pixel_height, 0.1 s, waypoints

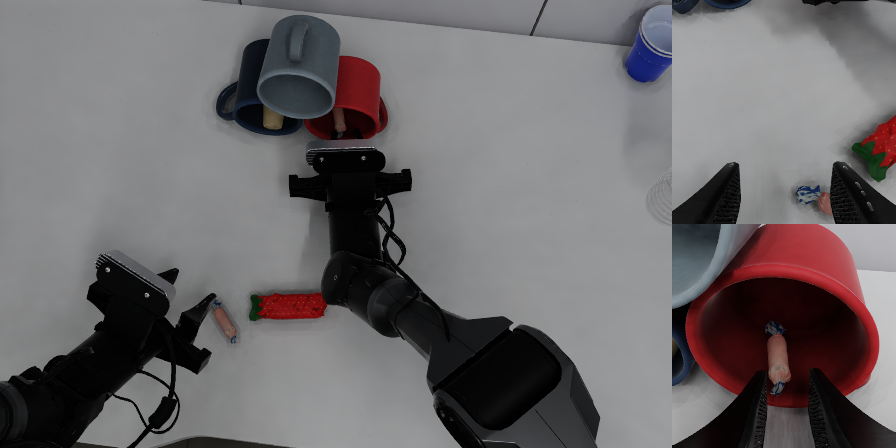R 13 842 399, -5 36 93, 100 0 6, 21. L -166 806 197, 41 64 65, 84 1 -55, 45. Camera 874, 0 95 33, 100 0 0

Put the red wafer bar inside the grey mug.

R341145082501498501499 L188292068500500500501
